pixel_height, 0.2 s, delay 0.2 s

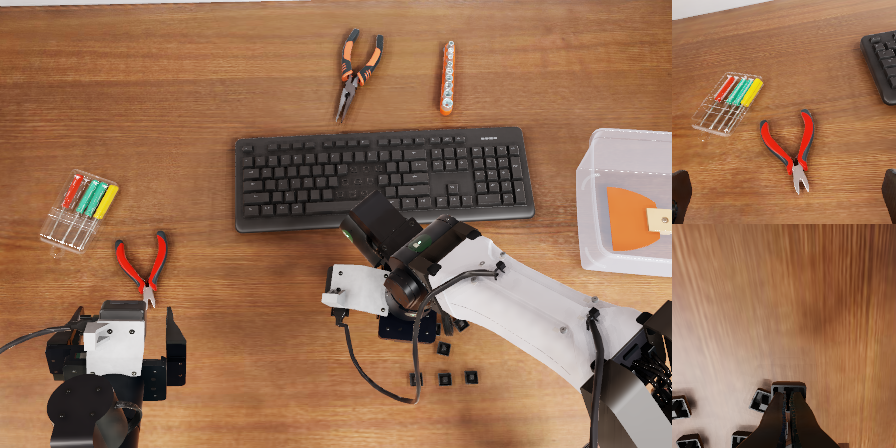R 89 846 207, -3 100 4, 10 -4 99, 4. L -234 763 179, -12 43 90, 98 18 4, 94. Camera 897, 1 93 36, 100 -1 0

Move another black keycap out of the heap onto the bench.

R389320039498484496497 L125318134500500500501
